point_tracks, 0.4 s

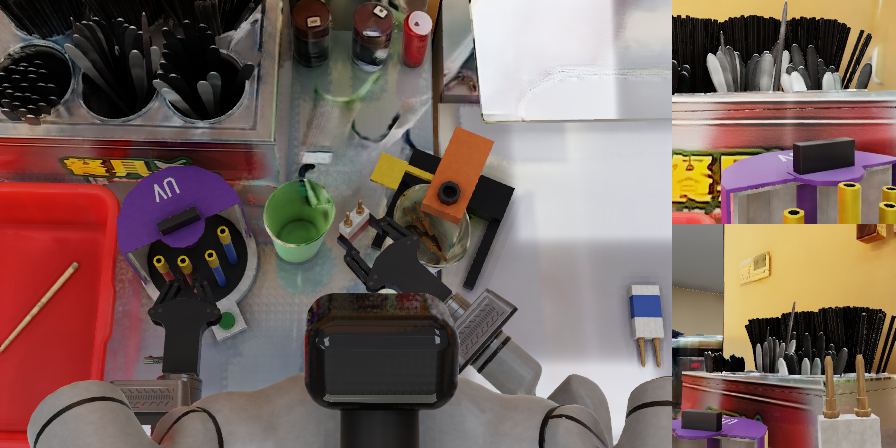R 29 11 1110, -72 -65 23, 69 -68 23, 38. L -189 64 1143, 0 -90 44, 100 0 0, 11. Camera 1220, 0 -33 -95
0: (431.3, 297.9, 1.083)
1: (343.6, 249.1, 1.104)
2: (375.2, 217.4, 1.117)
10: (181.5, 364.1, 1.090)
11: (200.5, 273.7, 1.143)
12: (176.6, 273.7, 1.143)

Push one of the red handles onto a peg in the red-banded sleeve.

0: (431.3, 297.9, 1.083)
1: (354.1, 238.6, 1.108)
2: (365.2, 227.6, 1.113)
10: (174.0, 357.4, 1.043)
11: (189.8, 263.5, 1.096)
12: (173.6, 263.4, 1.095)
